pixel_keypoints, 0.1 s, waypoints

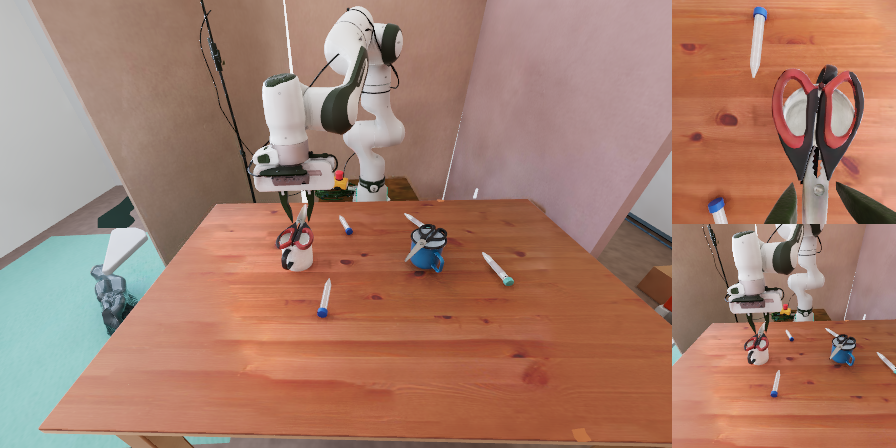R -100 -15 727, 4 83 55, -100 3 3, 42. Camera 490, -4 -83 -55

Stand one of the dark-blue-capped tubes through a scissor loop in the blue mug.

R460422484475482485456483484
